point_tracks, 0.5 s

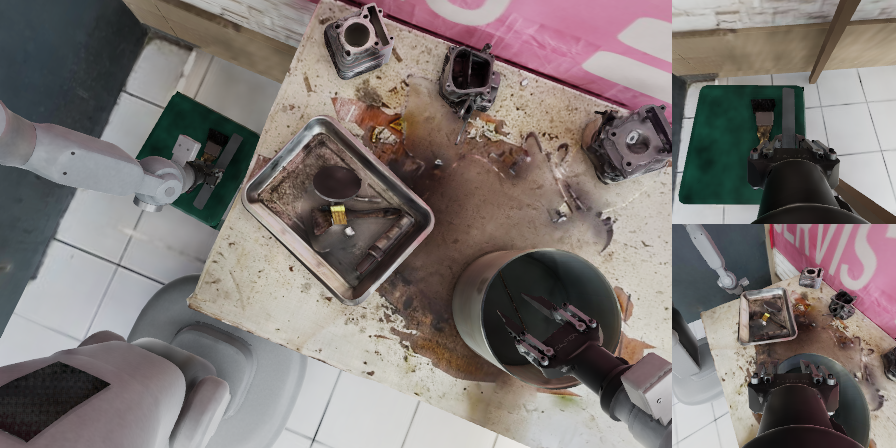R 264 122 634, -33 -35 88, 80 -60 6, 44. L -313 -146 1139, 16 -20 97, 88 47 -4, 27. Camera 876, 0 -9 -100
0: (581.8, 357.2, 0.529)
1: (497.8, 319.5, 0.632)
2: (531.2, 293.4, 0.636)
10: (197.1, 173.1, 1.023)
11: (225.9, 173.3, 1.138)
12: (210.6, 165.1, 1.140)

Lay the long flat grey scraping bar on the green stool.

0: (581.9, 357.1, 0.529)
1: (497.8, 319.6, 0.632)
2: (531.4, 293.2, 0.636)
10: (202.1, 175.1, 1.065)
11: (225.1, 172.4, 1.181)
12: (218.8, 169.0, 1.182)
